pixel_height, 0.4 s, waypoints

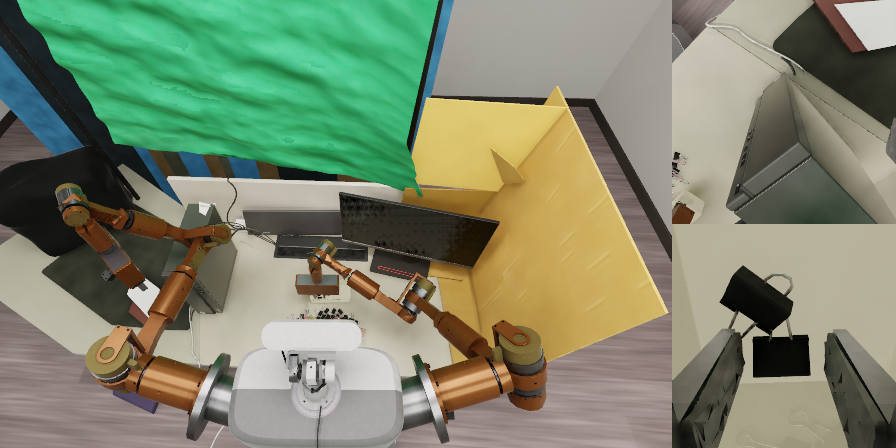R -87 1297 534, 1 100 0, 100 -1 -2, 27. L -582 889 428, -3 100 -3, -71 0 70, 84. Camera 1318, -1 83 56, 100 2 0

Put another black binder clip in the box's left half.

R319293058500499500499 L135277429500500500499
